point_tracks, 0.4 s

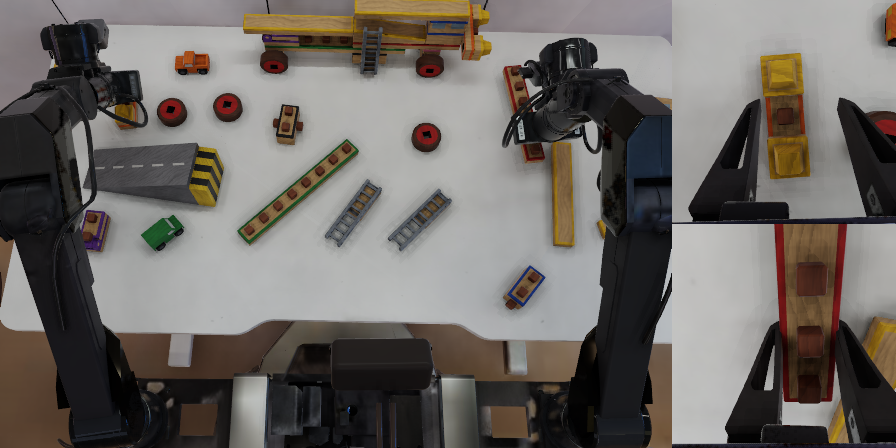R 340 -151 1019, -3 9 100, 99 -11 4, 31. L -374 -242 1008, -5 -31 95, 100 -6 3, 49. Camera 954, 0 -32 -95
0: (558.5, 118.6, 0.900)
1: (516.1, 138.8, 1.018)
2: (544.8, 135.9, 1.020)
10: (96.4, 90.7, 0.894)
11: (139.9, 83.0, 1.009)
12: (99.7, 85.1, 1.007)

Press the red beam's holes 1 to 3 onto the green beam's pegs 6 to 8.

0: (577.5, 118.9, 0.880)
1: (540.3, 137.6, 0.999)
2: (551.6, 136.1, 1.000)
10: (103.7, 96.1, 0.847)
11: (154.9, 92.8, 0.963)
12: (110.1, 89.7, 0.962)
